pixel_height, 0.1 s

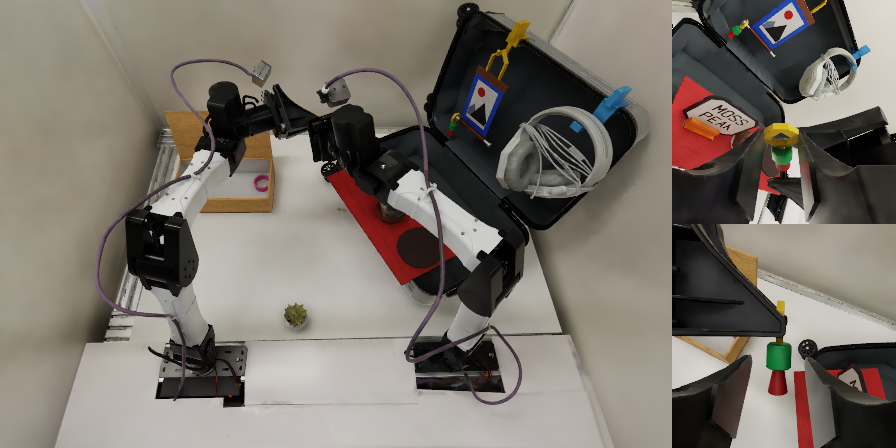R -20 603 596, -41 28 87, 90 -1 43, 48. L -42 586 627, 91 1 42, 22 -87 -45, 28. Camera 950, 1 86 52, 100 -2 0

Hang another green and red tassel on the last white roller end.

R323136347500500500501 L313120363500500500472
